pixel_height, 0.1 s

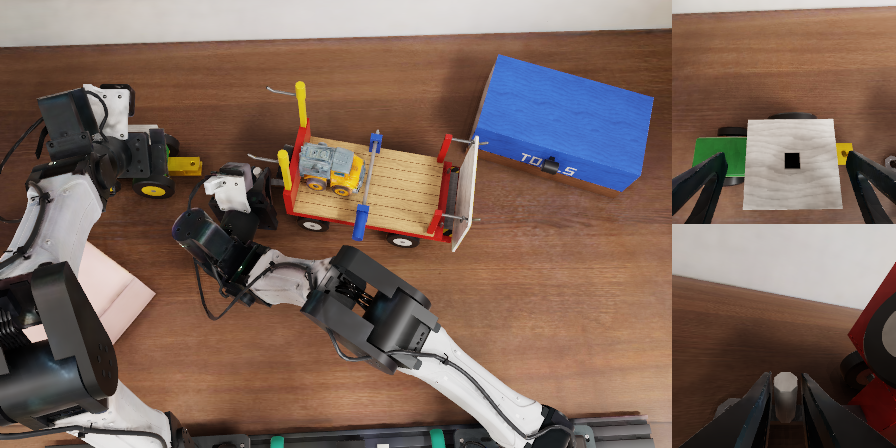R -127 850 420, 23 18 96, 95 -26 -18, 23. L -317 774 435, 0 76 65, 100 0 1, 89. Camera 898, 0 93 36, 100 0 0

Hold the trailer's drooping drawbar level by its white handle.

R260174048500500500490 L135146121499500500501
